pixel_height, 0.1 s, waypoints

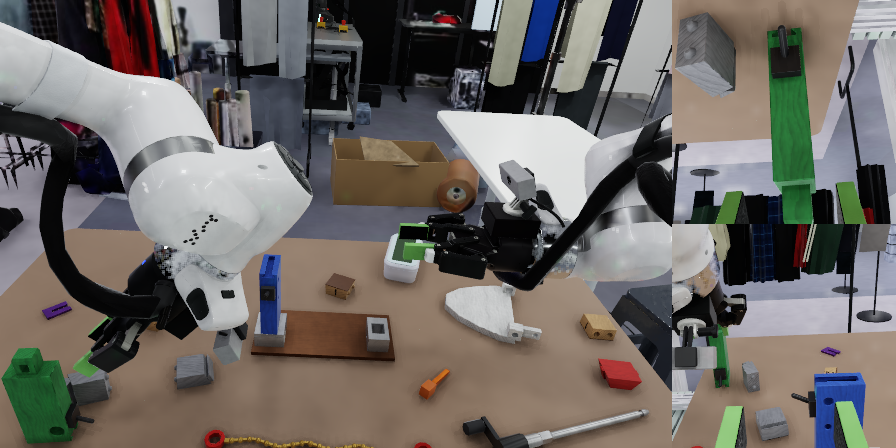R 124 343 570, -100 1 -1, -1 1 100, 48. L -273 440 433, -70 71 -7, 10 0 -99, 48. Camera 593, 3 49 87, 100 -6 0

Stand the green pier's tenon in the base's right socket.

R409241251498500499501 L080361135500500500499
